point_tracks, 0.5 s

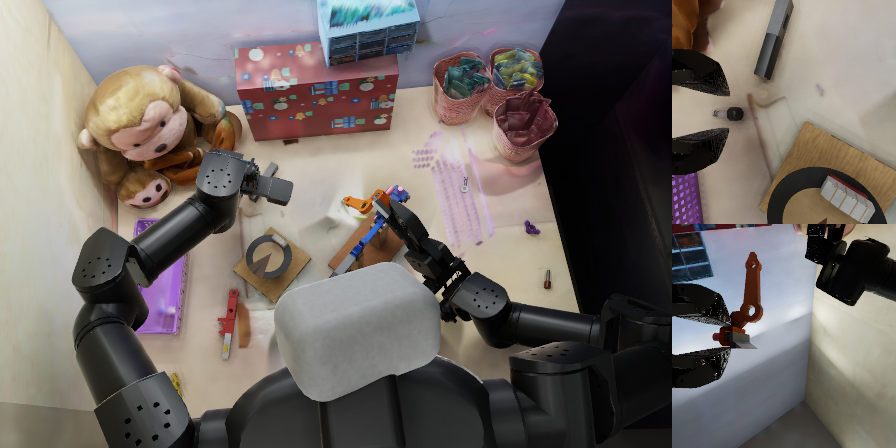R 97 -36 1007, -58 -72 -40, 42 16 -89, 25. L -246 -35 1313, -16 31 94, -20 92 -34, 37. Camera 1266, -2 -35 -93
0: (424.1, 250.5, 1.054)
1: (383.8, 202.6, 1.027)
2: (396.3, 205.7, 0.987)
10: (230.1, 190.8, 1.201)
11: (227.9, 220.5, 1.304)
12: (234.4, 198.3, 1.323)

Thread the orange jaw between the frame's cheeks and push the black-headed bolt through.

0: (424.1, 250.6, 1.055)
1: (387.2, 203.5, 1.016)
2: (392.8, 204.9, 0.998)
10: (228.9, 195.5, 1.223)
11: (226.9, 224.8, 1.326)
12: (233.8, 202.7, 1.346)
